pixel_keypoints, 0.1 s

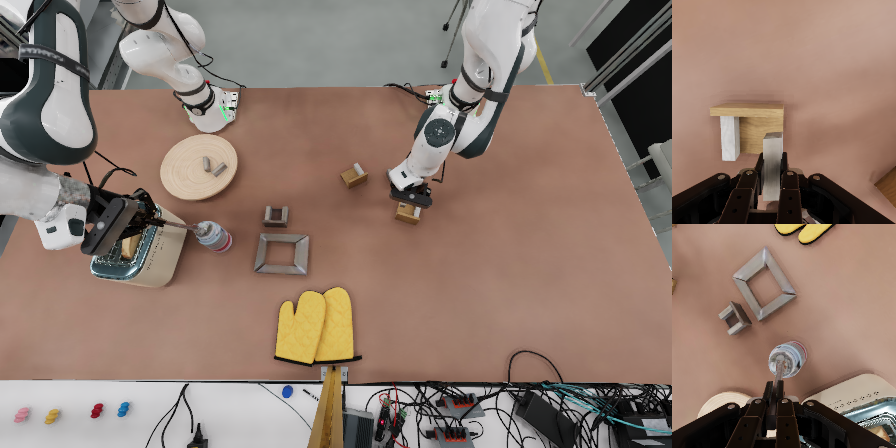R -447 -6 664, 24 20 95, -53 84 -4, 8. L 245 -92 936, 1 35 94, -95 -29 12, 18. Camera 931, -1 -35 -94

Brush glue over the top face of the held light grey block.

R289488571337498559332508560 L577436500565460499572463501
